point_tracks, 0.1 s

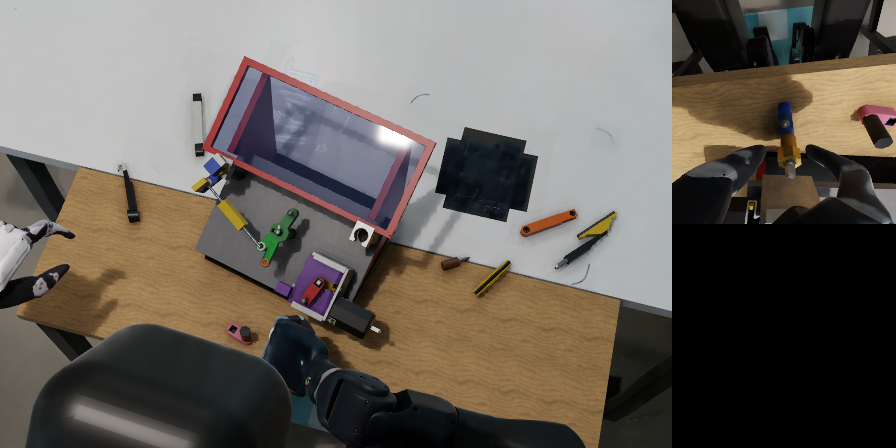R -53 186 1298, 12 1 99, -93 -34 12, 30, tips 1 89 168, 1 139 182, -12 97 120, -32 101 120, -51 103 119. L -343 37 1190, 65 -3 76, 19 -96 -20, 34, tips -13 107 156, -14 163 162, 5 116 106, 20 117 104, 41 119 105. Camera 1315, 0 -41 -91
0: (282.4, 370.4, 1.179)
1: (314.7, 364.6, 1.295)
2: (281.1, 351.8, 1.301)
3: (0.001, 0.089, 0.168)
4: (0.001, 0.139, 0.182)
5: (-0.012, 0.097, 0.120)
6: (-0.032, 0.101, 0.120)
7: (-0.051, 0.103, 0.119)
10: (-22.5, 258.6, 1.099)
11: (68.9, 232.5, 1.185)
12: (63.4, 273.4, 1.196)
13: (-0.013, 0.107, 0.156)
14: (-0.014, 0.163, 0.162)
15: (0.005, 0.116, 0.106)
16: (0.020, 0.117, 0.104)
17: (0.041, 0.119, 0.105)

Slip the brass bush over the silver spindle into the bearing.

0: (304.9, 341.3, 1.149)
1: (335.6, 350.3, 1.264)
2: (295.4, 330.0, 1.272)
3: (0.002, 0.088, 0.169)
4: (0.001, 0.142, 0.182)
10: (-22.7, 258.6, 1.099)
11: (69.1, 230.4, 1.185)
12: (63.0, 275.4, 1.196)
13: (-0.013, 0.108, 0.156)
14: (-0.014, 0.163, 0.161)
